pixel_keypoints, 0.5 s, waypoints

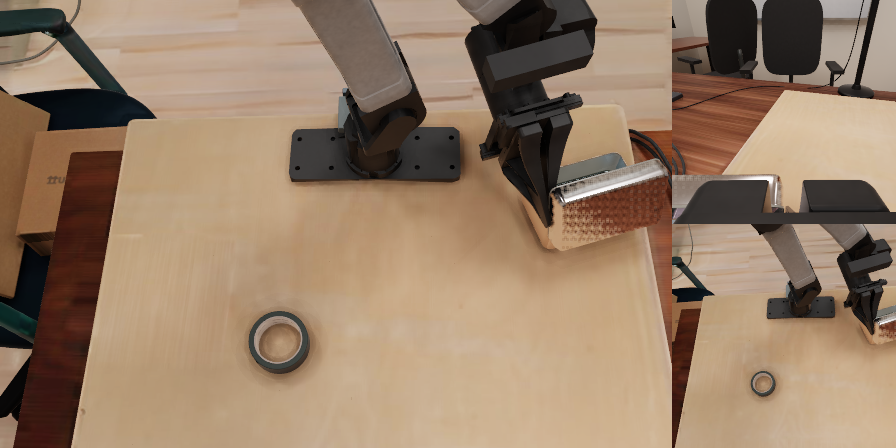R 215 -9 744, 27 92 -28, -96 27 -3, 1. Camera 745, -9 -43 -90

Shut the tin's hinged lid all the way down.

R668334501735476502679500500
